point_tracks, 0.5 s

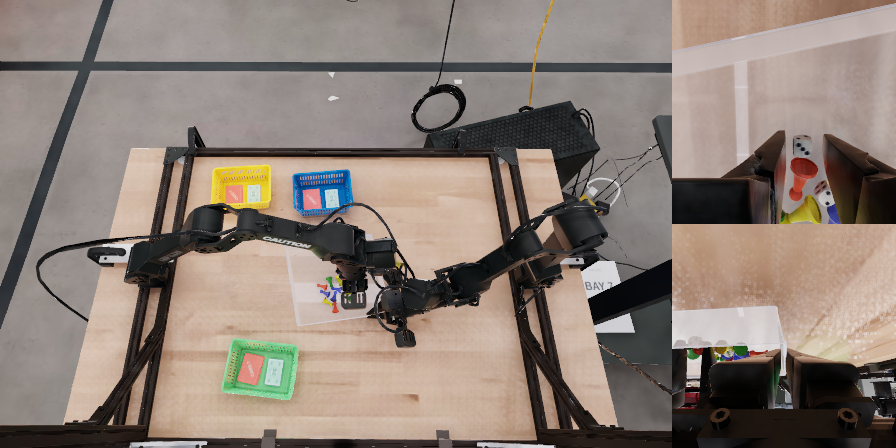R 85 214 1004, -76 37 53, 13 89 -43, 2. L 54 137 1052, 20 41 89, 0 91 -42, 17. Camera 1036, -1 -41 -91
0: (416.2, 301.2, 0.940)
1: (371.3, 310.4, 1.009)
2: (372.9, 319.8, 0.999)
10: (349.6, 263.7, 0.945)
11: (358.2, 286.8, 1.044)
12: (357.9, 272.5, 1.059)

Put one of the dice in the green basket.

0: (416.1, 301.1, 0.940)
1: (371.4, 310.8, 1.008)
2: (372.8, 319.2, 1.000)
10: (349.8, 264.2, 0.948)
11: (358.2, 283.9, 1.051)
12: (358.0, 276.1, 1.059)
